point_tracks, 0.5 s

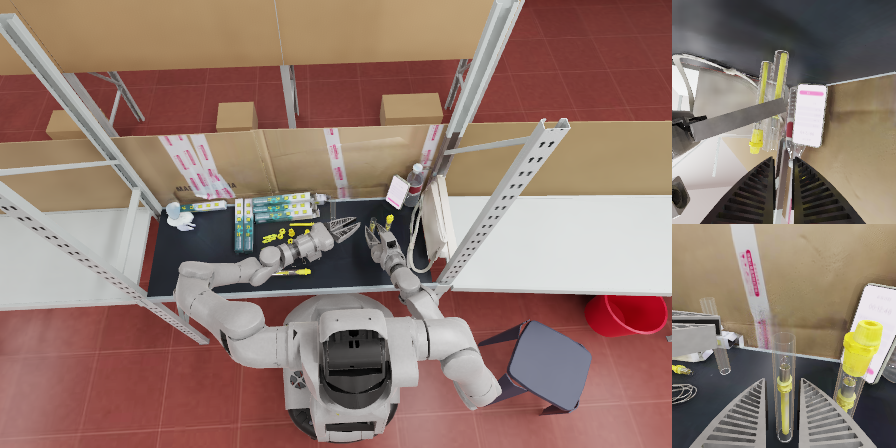R 138 17 1535, -28 -57 78, 95 -27 15, 33. L 68 -4 1471, 86 -39 33, -51 -70 50, 19. Camera 1453, 0 -46 -89
0: (384.1, 247.7, 1.442)
1: (365.7, 230.3, 1.531)
2: (378.9, 226.5, 1.539)
10: (326.2, 236.0, 1.431)
11: (351.9, 219.2, 1.481)
12: (357.6, 226.7, 1.461)

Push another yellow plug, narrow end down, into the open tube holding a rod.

0: (386.1, 251.1, 1.426)
1: (367.3, 233.3, 1.515)
2: (381.0, 229.4, 1.523)
10: (313.6, 232.6, 1.417)
11: (336.9, 219.0, 1.493)
12: (343.9, 227.4, 1.472)
